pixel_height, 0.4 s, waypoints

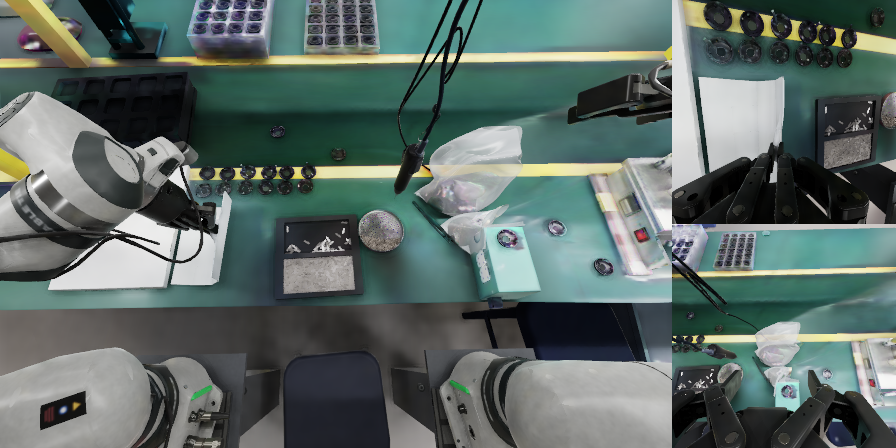R 354 301 290, -1 87 49, 100 1 0, 89. L -264 593 254, 29 96 1, 96 -29 2, 9. Camera 698, 1 91 41, 100 -1 0

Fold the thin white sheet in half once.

L191229108500499483491
